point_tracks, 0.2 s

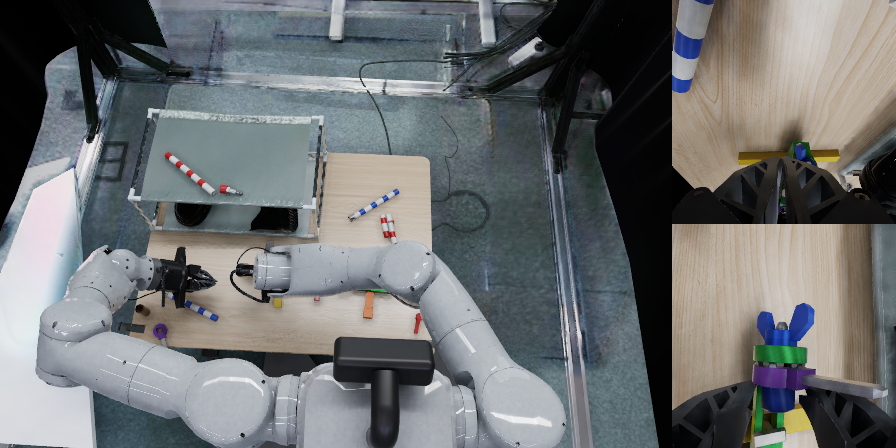R -185 126 1298, -26 9 96, 7 -99 11, 35. L -314 146 1262, 66 18 73, -9 -94 32, 0. Camera 1304, 0 -38 -92
0: (271.9, 272.4, 1.182)
1: (264.5, 282.7, 1.295)
2: (266.4, 261.7, 1.301)
10: (170.3, 276.3, 1.174)
11: (212.8, 277.4, 1.265)
12: (212.9, 285.1, 1.259)

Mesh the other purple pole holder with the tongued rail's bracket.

0: (271.8, 272.4, 1.182)
1: (264.5, 282.9, 1.294)
2: (266.4, 261.5, 1.301)
10: (165.3, 287.0, 1.159)
11: (204.9, 282.3, 1.260)
12: (207.8, 294.3, 1.248)
